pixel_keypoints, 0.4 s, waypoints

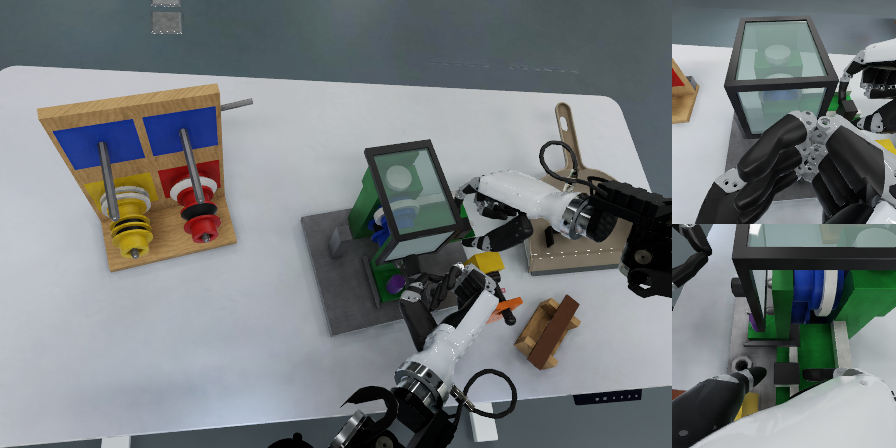R 184 7 733, -75 41 52, -26 -90 34, 33, tips -34 98 197, -38 154 216, -44 110 161, -64 116 153, -85 122 146. L 119 67 652, -26 -50 83, 97 -10 24, 0, tips 41 119 192, 43 156 203, 46 120 151, 68 124 144, 89 128 137. Camera 762, 18 -40 -90

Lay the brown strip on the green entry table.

R726437479652522480637465484t500499500i500501500 L634671500t500500500i500500500l500500500
